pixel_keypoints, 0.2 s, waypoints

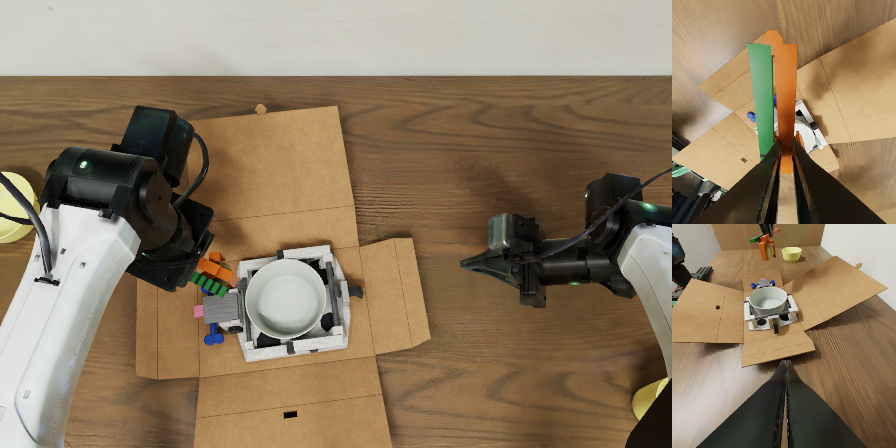R 181 55 712, -86 8 51, 13 -92 37, 0. L -182 44 672, 3 31 95, 41 -87 27, 13. Camera 818, 0 -37 -93

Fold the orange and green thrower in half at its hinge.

R729555500633572500634551500 L354519510383548506376569512
